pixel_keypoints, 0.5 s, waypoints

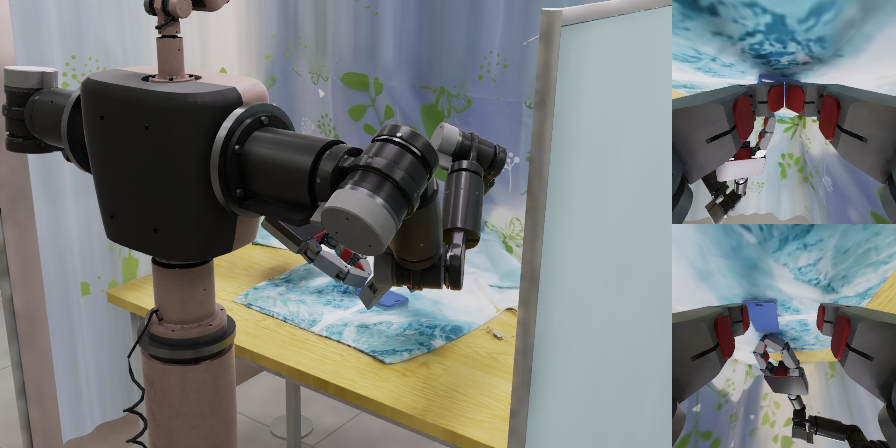R 109 141 1727, -40 60 70, -77 20 -61, 106. L 70 127 1854, 76 61 -22, 47 -28 83, 3. Camera 752, 0 -95 -33

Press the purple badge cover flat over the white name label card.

R577533506575578502532601505 L489532499532580498529583501
